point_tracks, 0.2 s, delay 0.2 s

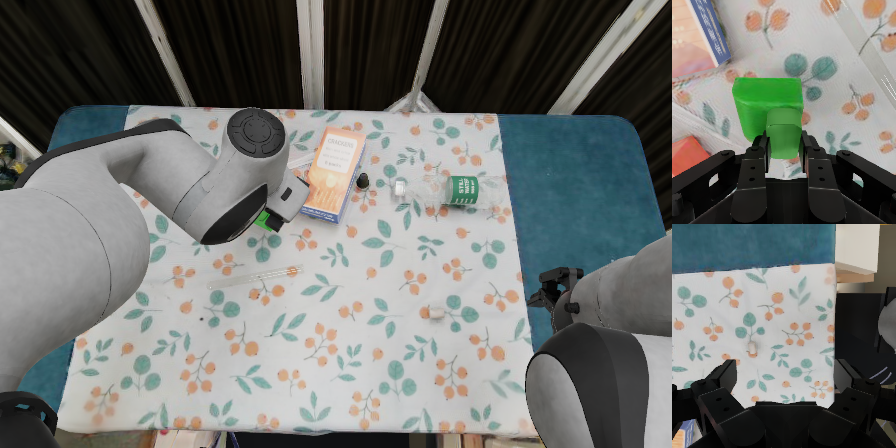R 269 151 559, -3 39 92, -8 91 -40, 85. L -162 -35 812, -21 22 95, -51 80 -30, 24. Camera 858, 2 -36 -93
0: (592.9, 321.4, 0.448)
1: (535.4, 298.9, 0.579)
2: (544.0, 380.2, 0.538)
10: (253.0, 186.3, 0.698)
11: (244.8, 214.8, 0.805)
12: (258.0, 196.7, 0.819)

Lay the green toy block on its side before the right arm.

10: (263.0, 185.7, 0.672)
11: (267.7, 218.6, 0.780)
12: (273.2, 209.6, 0.787)
